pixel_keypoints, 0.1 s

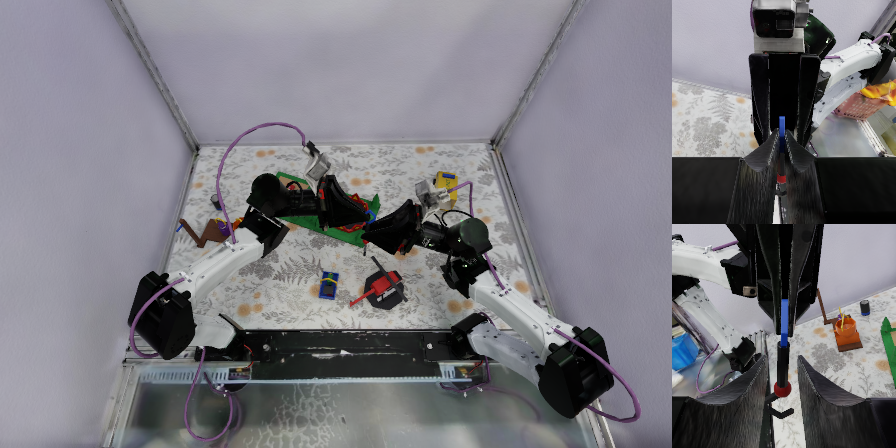R 72 14 723, -95 -29 -7, 13 -62 77, 27. L 59 -20 699, 98 -3 -18, -13 60 -79, 4. Camera 965, -2 -51 -86

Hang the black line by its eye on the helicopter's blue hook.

R583535509532516525532508496 L473489500528490504528482497
